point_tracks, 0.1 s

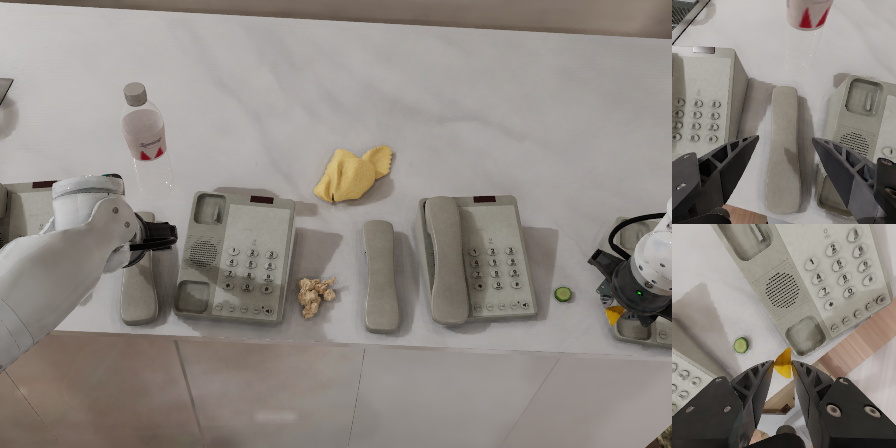R 415 126 956, 3 46 89, 74 58 -33, 20. L -305 34 966, -14 12 98, 98 -10 15, 63. Camera 862, 5 -63 -77
0: (648.9, 277.7, 0.850)
1: (604.7, 300.9, 0.963)
2: (628.8, 318.0, 0.949)
10: (116.0, 239.3, 0.848)
11: (160.4, 243.9, 0.972)
12: (103.2, 249.9, 0.960)

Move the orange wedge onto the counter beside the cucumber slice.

0: (620.3, 273.9, 0.871)
1: (582.6, 302.7, 0.981)
2: (605.3, 318.0, 0.967)
10: (119.2, 248.3, 0.869)
11: (162.5, 252.1, 0.993)
12: (105.6, 258.2, 0.981)
